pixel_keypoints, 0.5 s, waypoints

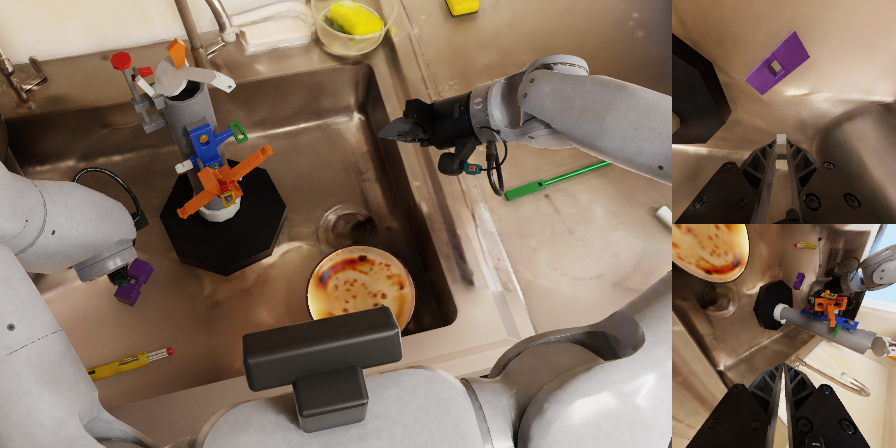R 70 -128 992, -79 6 61, -61 -19 -77, 0. L -376 16 1131, -25 0 97, -87 43 -23, 9. Camera 1115, 0 -44 -90

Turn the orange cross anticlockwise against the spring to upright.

R607372510533383501526376500 L262513486266512490278506487
